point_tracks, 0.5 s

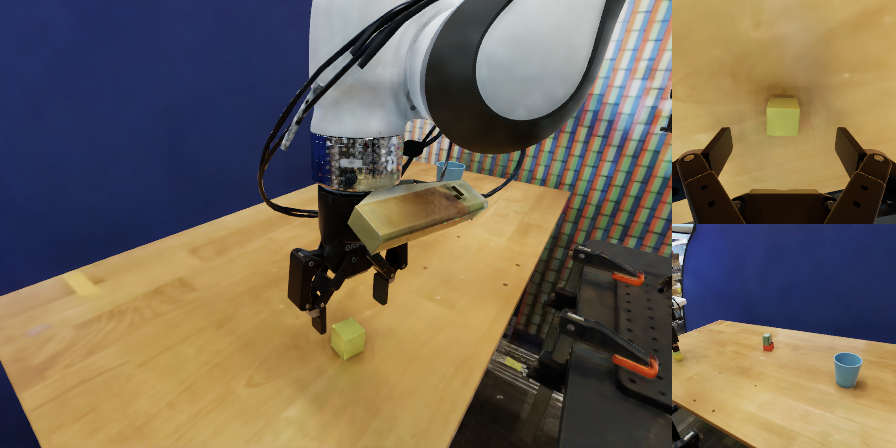R 19 110 410, 0 92 40, 81 -23 53, 88. Camera 327, 3 -91 -42
0: (353.9, 224.0, 0.362)
1: (313.2, 334.1, 0.382)
2: (384.9, 300.2, 0.439)

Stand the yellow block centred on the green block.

0: (355.6, 225.6, 0.363)
1: (312.3, 333.0, 0.386)
2: (384.4, 300.3, 0.442)
